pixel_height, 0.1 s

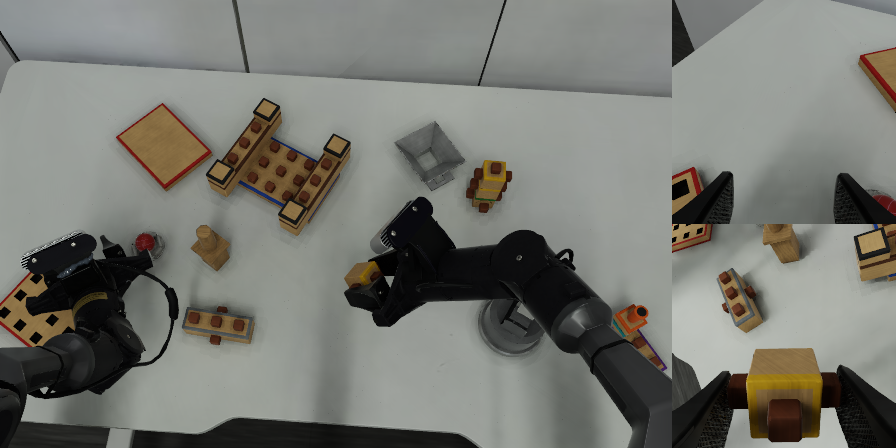R 38 774 263, -71 69 17, 53 35 77, 54. L -344 851 329, -40 52 75, 90 6 44, 52. Camera 943, 0 92 40, 100 0 0

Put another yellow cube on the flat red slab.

R367281169500500500458 L100237117508515507499
